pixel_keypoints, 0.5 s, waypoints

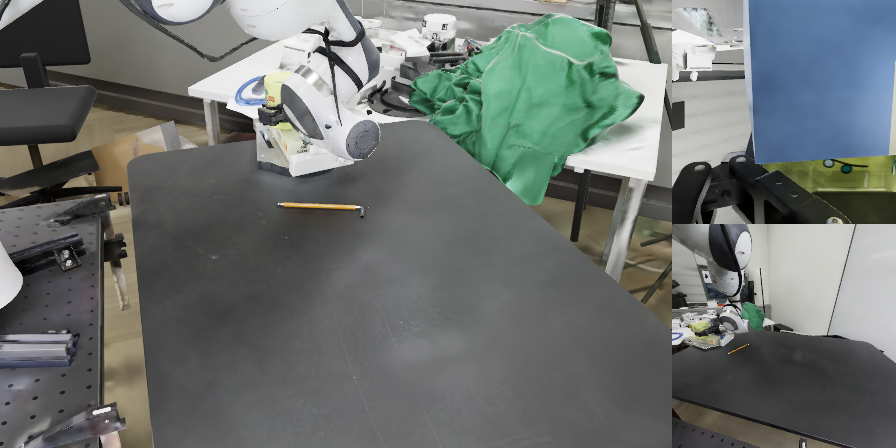R -109 -247 1331, -45 -31 84, -89 23 -39, 86. Camera 585, 0 -85 -53

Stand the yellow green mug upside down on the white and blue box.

R475340499476321501427334500
